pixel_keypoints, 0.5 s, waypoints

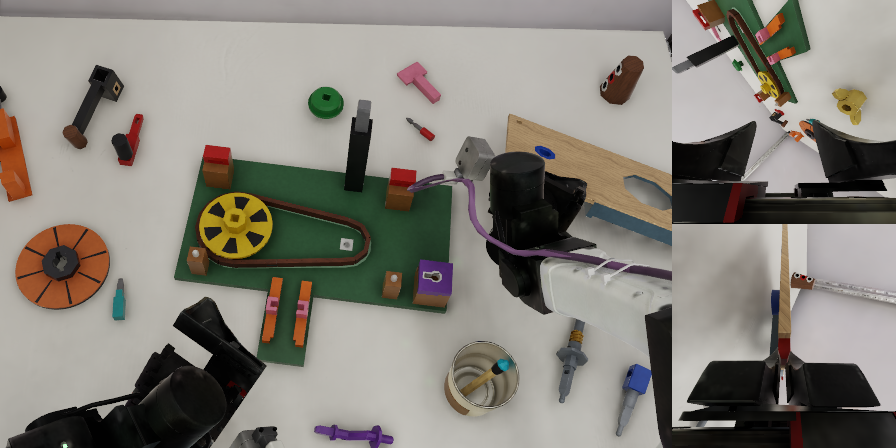R 308 -49 899, 44 -48 76, 27 -73 -63, 6. L -160 129 773, 26 -31 91, -50 76 40, 91. Camera 863, 4 -44 -90

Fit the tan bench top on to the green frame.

R741388276709322311721300316 L265722328374695331391570288
